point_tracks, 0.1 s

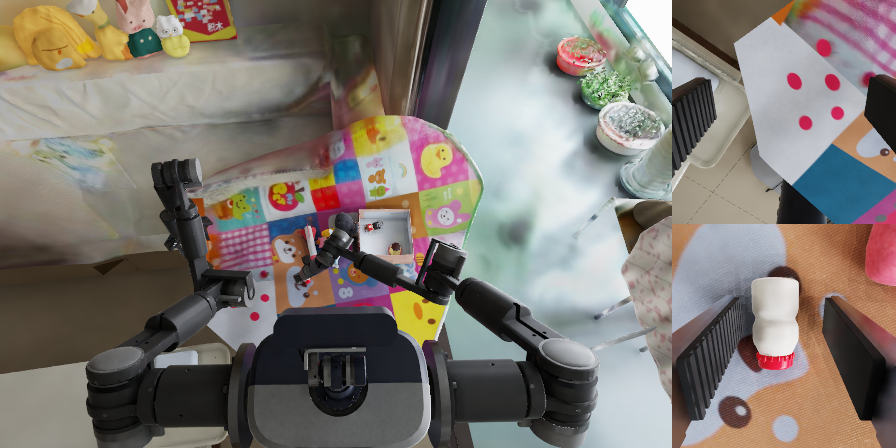R -107 186 1498, -23 26 94, 86 -39 32, 44. L -421 67 1241, -3 54 84, 73 -56 39, 74. Camera 1417, -2 -49 -87
0: (312.2, 270.3, 1.385)
1: (298.5, 279.2, 1.488)
2: (314.1, 271.6, 1.508)
10: (184.4, 224.6, 1.140)
11: (208.7, 237.2, 1.260)
12: (181.7, 255.6, 1.223)

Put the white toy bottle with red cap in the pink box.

0: (312.0, 270.7, 1.386)
1: (303.7, 277.0, 1.495)
2: (308.5, 274.6, 1.502)
10: (184.3, 224.6, 1.140)
11: (208.7, 237.2, 1.260)
12: (181.7, 255.6, 1.223)
